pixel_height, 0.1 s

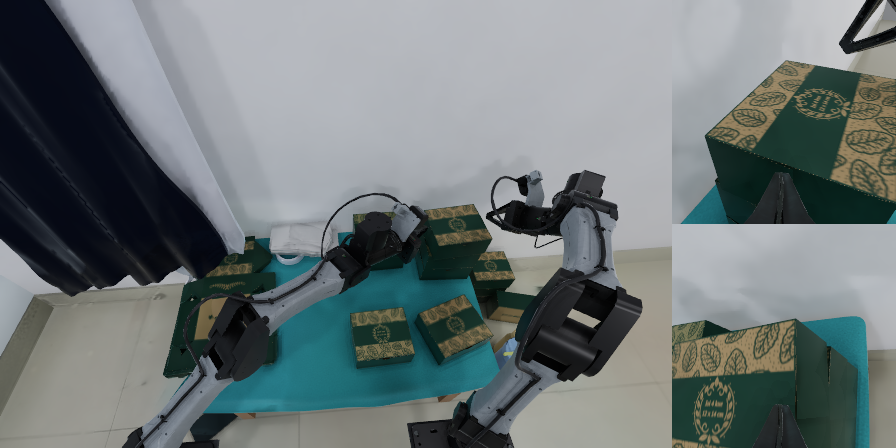R 364 615 502, -48 61 63, 85 51 16, 0. L 196 637 481, 83 20 52, 54 -1 -84, 0. Camera 833, -2 78 62, 100 3 0

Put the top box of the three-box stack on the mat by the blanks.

R497218210497505493500 L417223201501493500500
